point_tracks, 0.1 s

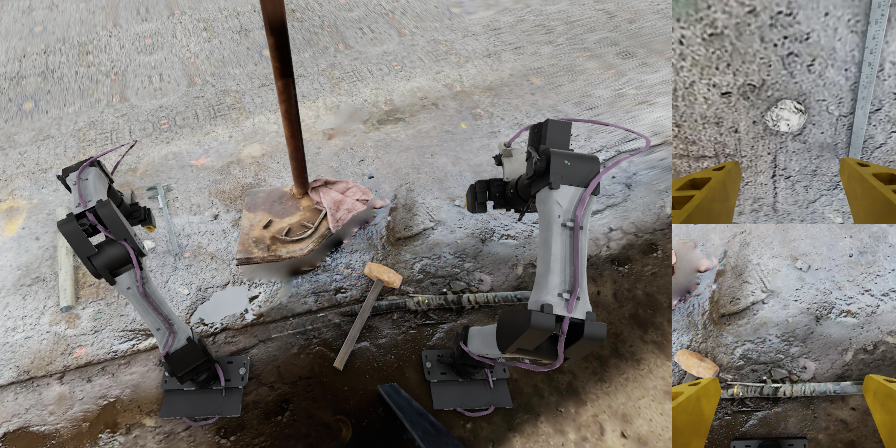R 348 -46 771, 1 13 99, 100 -3 0, 94. L -555 24 1001, 2 57 82, 92 -33 21, 64. Camera 916, -1 -56 -83
0: (527.4, 190.1, 0.652)
1: (471.6, 203.3, 0.771)
2: (525.0, 201.7, 0.771)
10: (114.0, 206.7, 0.902)
11: (152.1, 227.8, 1.010)
12: (121.0, 237.9, 0.992)

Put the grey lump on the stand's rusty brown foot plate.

0: (527.4, 190.1, 0.652)
1: (471.6, 203.3, 0.771)
2: (524.9, 201.7, 0.771)
10: (117.4, 210.3, 0.917)
11: (154.6, 229.9, 1.026)
12: (124.4, 241.7, 1.006)
